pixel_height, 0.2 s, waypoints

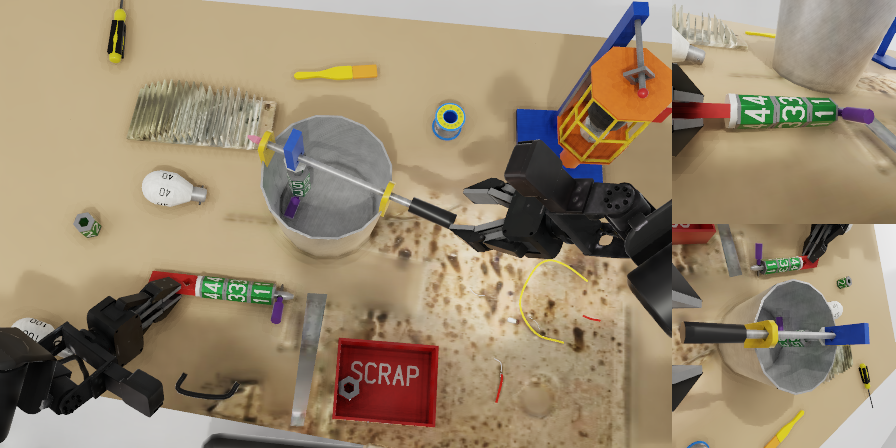R 164 873 259, -67 70 25, 39 5 92, 44. L -244 1058 196, 58 49 65, -8 83 -56, 12. Camera 1087, 0 96 27, 100 0 0

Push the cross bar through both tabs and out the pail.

R445215190500500500492 L168292028500500500488
